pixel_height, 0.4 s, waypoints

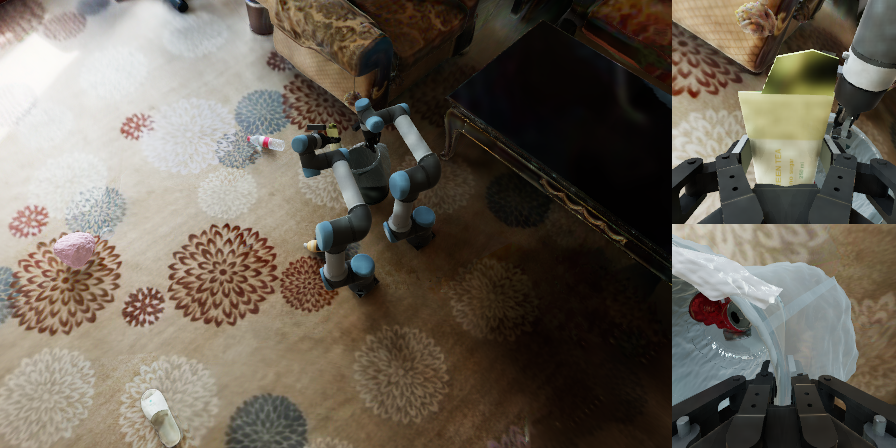R 195 2044 1506, 25 94 -24, 68 0 73, 7. L -23 1897 1461, 52 63 58, 86 -39 -35, 58. Camera 2345, 0 89 46, 100 0 0

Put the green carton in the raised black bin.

R374149301500500500493 L351147370519504500460
